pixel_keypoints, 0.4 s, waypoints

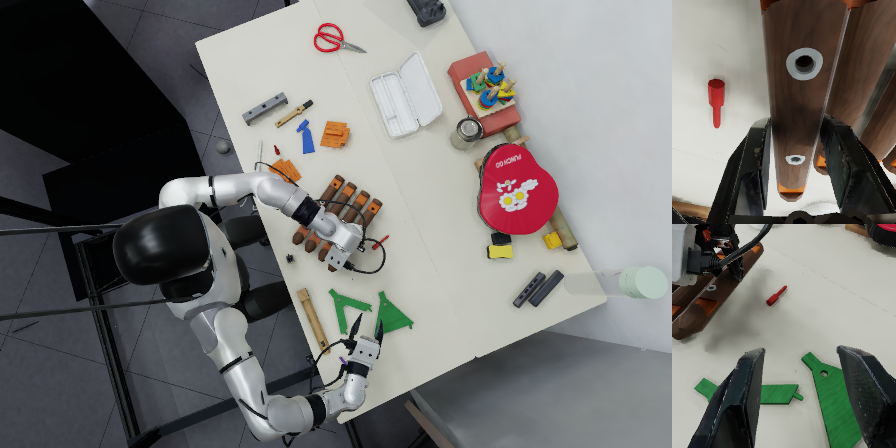R 82 232 892, 28 -80 53, 95 30 -6, 44. L 52 28 998, 14 -2 99, -83 -55 10, 30. Camera 1040, 0 -19 -98

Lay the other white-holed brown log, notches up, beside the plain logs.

R522720500520637499548651499 L516517502513507501526518503
